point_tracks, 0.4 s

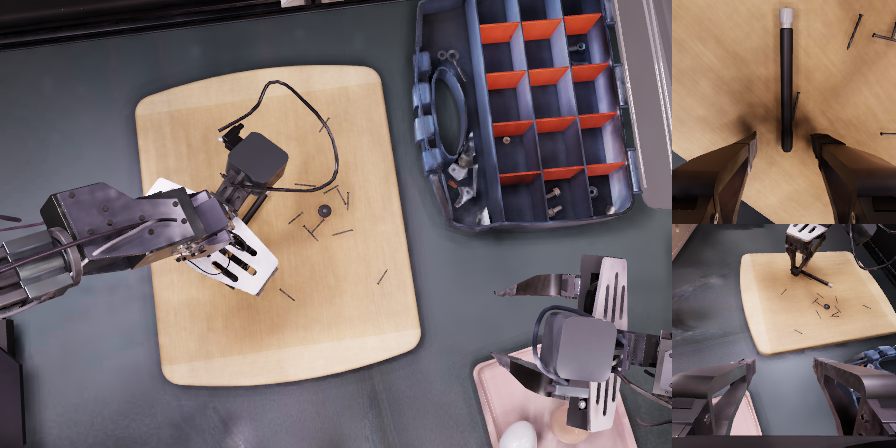R 161 97 736, -73 -5 68, 10 -100 2, 54. L -130 29 862, 0 14 99, 81 58 -9, 41. Camera 888, 0 -16 -99
0: (629.2, 345.8, 0.654)
1: (501.0, 363.9, 0.735)
2: (508.1, 287.0, 0.737)
10: (200.5, 236.5, 0.743)
11: (241.4, 265.7, 0.859)
12: (198.0, 234.2, 0.864)

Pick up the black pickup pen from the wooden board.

0: (629.1, 345.8, 0.654)
1: (500.9, 364.0, 0.735)
2: (508.0, 287.1, 0.737)
10: (199.8, 238.2, 0.748)
11: (227.2, 255.5, 0.866)
12: (212.9, 245.3, 0.867)
